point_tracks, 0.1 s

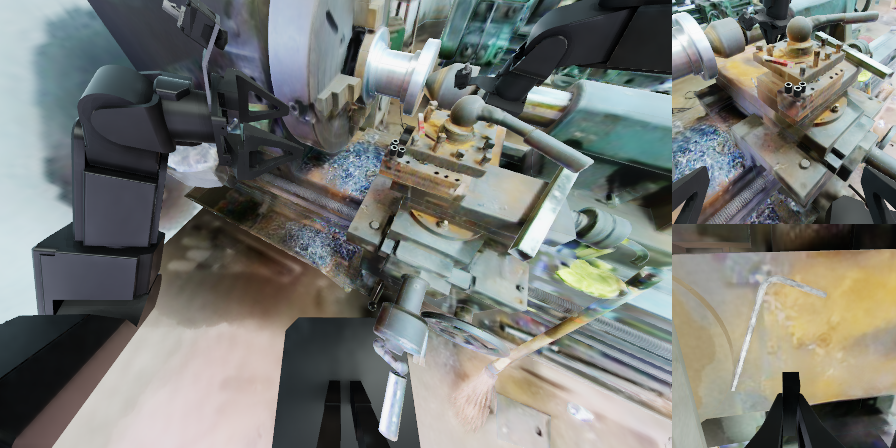R 340 -227 463, 4 34 94, 49 -83 28, 8. L -71 -138 285, 90 -8 43, 30 83 -47, 100. Base. Camera 1376, -1 -50 -87
0: (523.2, 74.3, 0.351)
1: (477.9, 132.2, 0.459)
2: (481.2, 124.1, 0.467)
10: (185.9, 115.9, 0.233)
11: (295.5, 156.3, 0.256)
12: (280.4, 106.6, 0.313)
base: (0.000, 0.000, 0.000)

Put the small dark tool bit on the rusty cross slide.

0: (519.2, 82.2, 0.362)
1: (476.4, 135.5, 0.472)
2: (478.8, 129.8, 0.478)
10: (186.0, 116.1, 0.233)
11: (295.5, 156.4, 0.257)
12: (280.4, 106.7, 0.313)
base: (0.000, 0.000, -0.001)
